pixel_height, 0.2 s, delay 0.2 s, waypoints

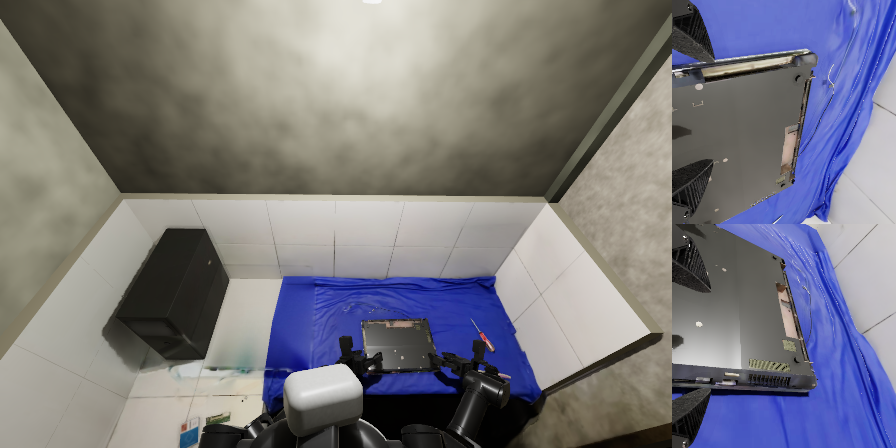R 448 1302 469, -53 58 62, 83 52 22, 92. L 171 1307 476, 57 58 59, 81 -53 -26, 92. Camera 1367, 1 72 70, 100 -1 0

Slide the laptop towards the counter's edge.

R430349032500508501500 L371348031500501500500
